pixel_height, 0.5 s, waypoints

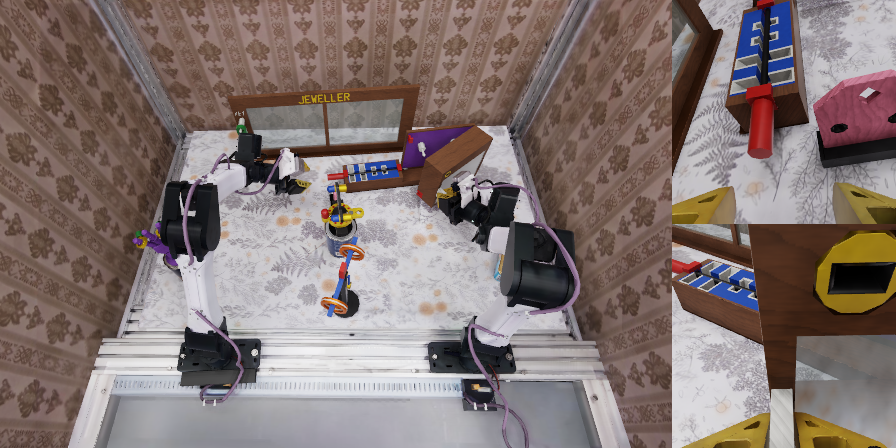R 257 835 573, -58 33 75, 79 0 61, 8. L -119 840 651, 87 45 22, 11 26 -96, 41. Camera 947, -3 86 50, 100 4 0

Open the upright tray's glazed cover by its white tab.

R446200110498491499492 L307177107500500500499
